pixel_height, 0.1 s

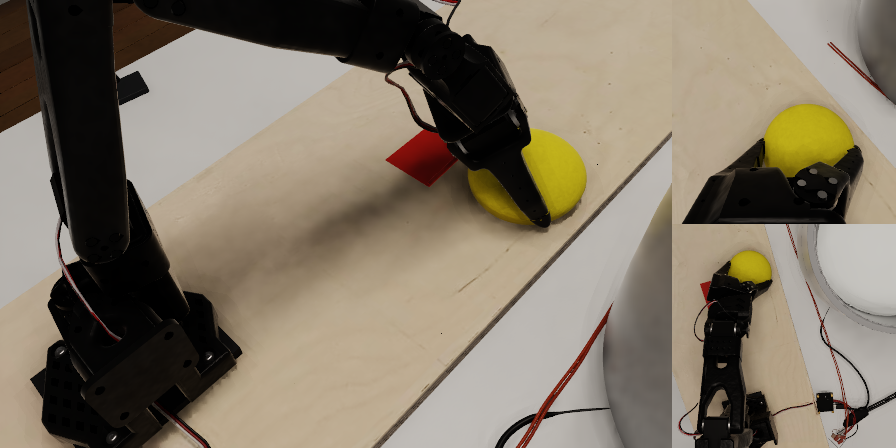R 94 296 309, 50 82 26, 15 22 -96, 66. Camera 312, -9 76 65, 99 11 0

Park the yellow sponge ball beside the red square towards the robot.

R510141030500500499485
